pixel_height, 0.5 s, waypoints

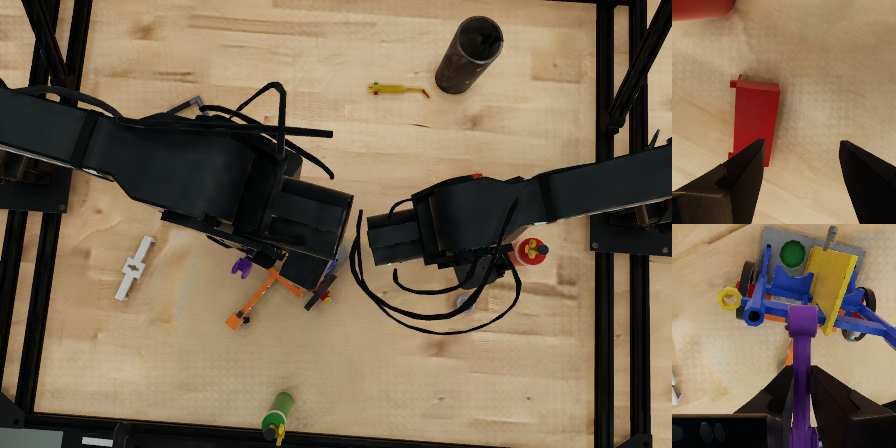R -93 564 48, -1 99 -14, 89 -6 -46, 8. L 172 685 95, 20 96 17, -93 25 -28, 38. Camera 756, 0 99 12, 100 0 0

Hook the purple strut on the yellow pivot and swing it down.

R246287161492523510492 L467195072492521482501
